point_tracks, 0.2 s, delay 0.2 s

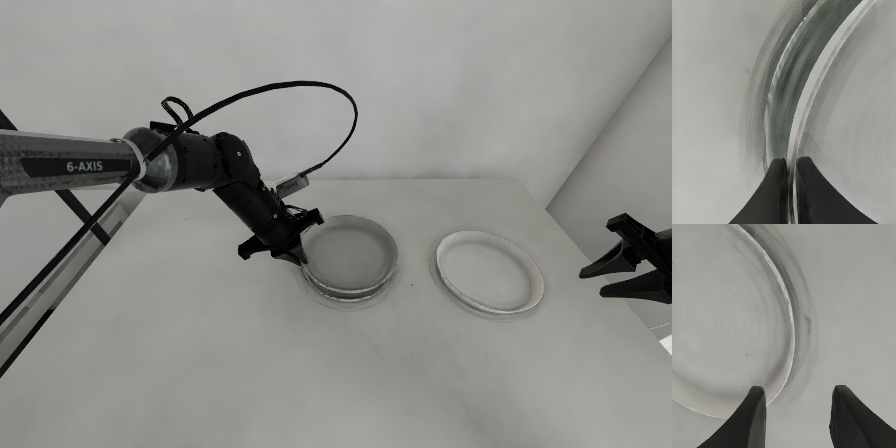R 375 80 377, -29 46 84, 64 74 -19, 27. L -64 60 478, 36 62 70, 90 -43 -9, 3. Camera 430, 0 -71 -70
0: (732.5, 247.1, 0.276)
1: (588.5, 267.6, 0.381)
2: (616.0, 293.4, 0.372)
10: (263.6, 214.6, 0.395)
11: (306.1, 255.1, 0.477)
12: (294.9, 260.3, 0.479)

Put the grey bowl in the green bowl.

0: (732.5, 247.1, 0.276)
1: (588.8, 267.8, 0.381)
2: (615.7, 293.2, 0.372)
10: (265.9, 220.9, 0.405)
11: (305.7, 259.6, 0.489)
12: (295.9, 264.0, 0.491)
